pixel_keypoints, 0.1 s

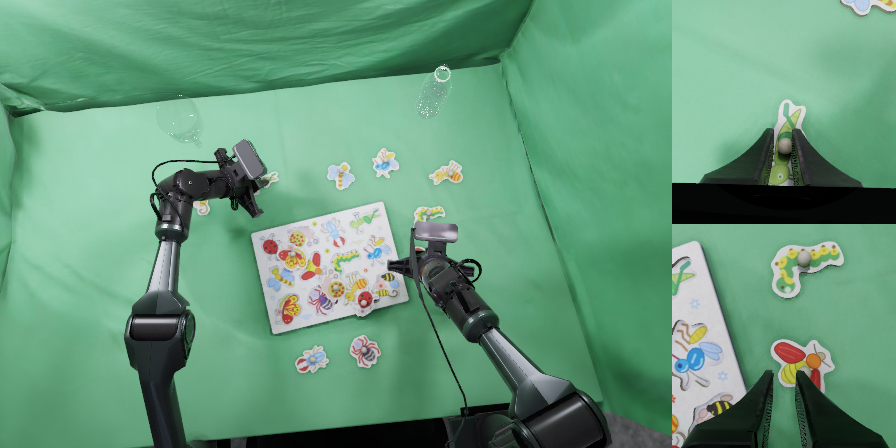R 180 74 992, 0 -13 99, 100 7 1, 13. L -166 -96 1059, 49 -14 86, 53 83 -17, 15. Camera 1037, 0 -19 -98

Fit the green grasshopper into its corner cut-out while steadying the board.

R570615482553582482563580482 L387441503427442505423430502
